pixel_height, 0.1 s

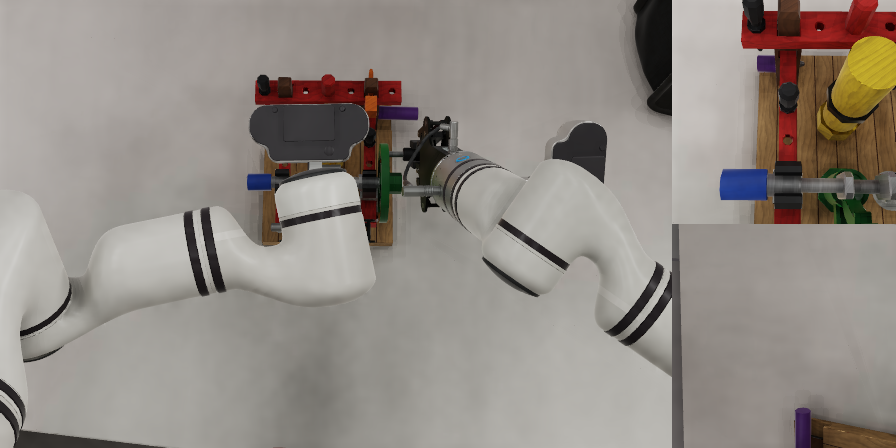R 87 904 333, -17 85 50, -1 50 -87, 13. L -8 935 261, 0 97 26, 100 0 -1, 0. Camera 1018, 0 96 28, 100 0 0

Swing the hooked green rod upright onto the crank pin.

R421155114500500500487 L327222091500500500500
